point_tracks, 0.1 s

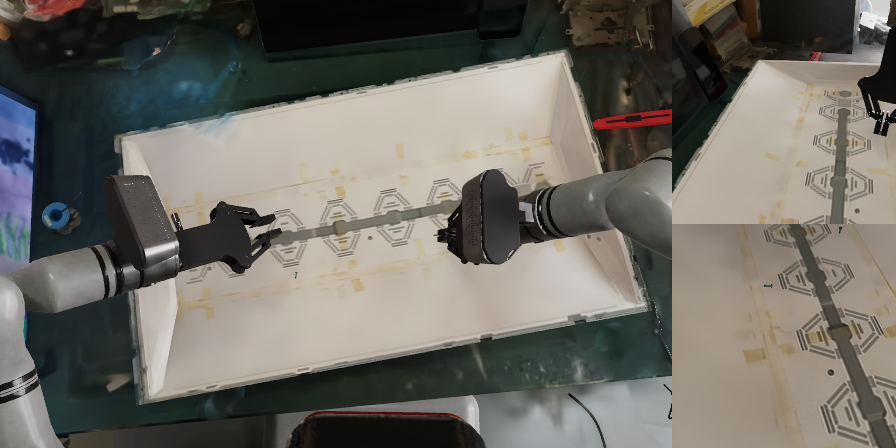R 156 17 799, -42 15 90, 5 -98 18, 3. L -88 4 731, 74 -22 63, 41 90 -17, 13. Camera 867, -5 -24 -97
0: (503.8, 223.7, 0.692)
1: (445.7, 243.8, 0.797)
2: (445.9, 228.2, 0.801)
10: (184.3, 250.1, 0.655)
11: (273.4, 239.0, 0.728)
12: (263.5, 215.9, 0.734)

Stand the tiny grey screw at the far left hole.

0: (493.1, 236.1, 0.699)
1: (428.9, 251.4, 0.798)
2: (429.0, 237.5, 0.802)
10: (205.4, 256.8, 0.667)
11: (294.4, 253.8, 0.734)
12: (288.0, 229.9, 0.739)
